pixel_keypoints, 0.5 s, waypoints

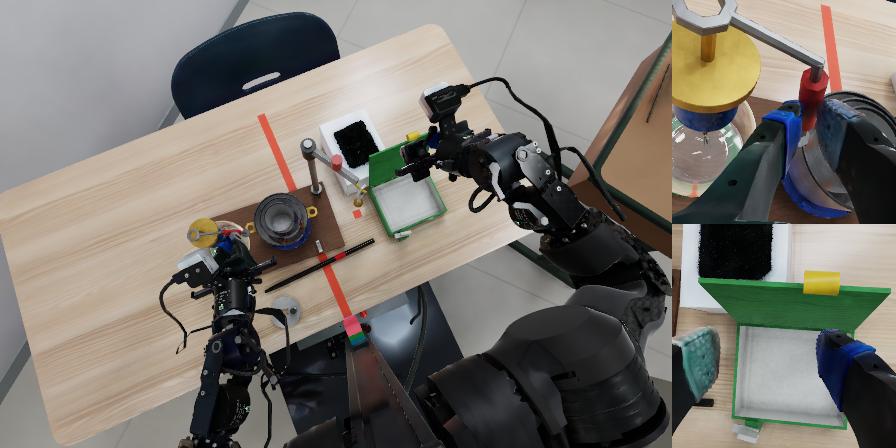R 143 -134 585, -31 -31 90, 89 -42 16, 45. L -184 27 595, -19 -79 58, 88 -40 -25, 10. Camera 770, 0 -20 -98

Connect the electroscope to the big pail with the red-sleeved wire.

R623385551569381549604362540 L402597491401507507393516503
